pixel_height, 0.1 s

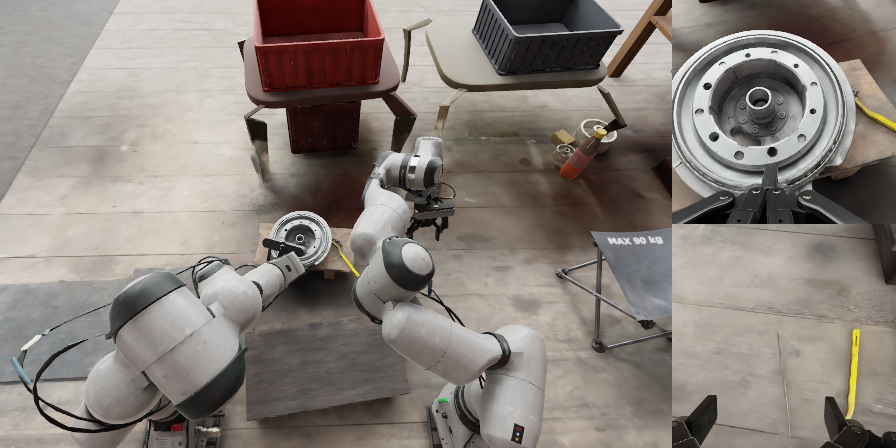R 307 1058 626, 7 87 -49, -99 0 -15, 89. L -119 1040 539, 21 74 63, 95 -1 -31, 0. Camera 1177, 1 84 55, 100 -1 0

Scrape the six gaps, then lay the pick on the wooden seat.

R424243115499503500500 L294262134499499501501
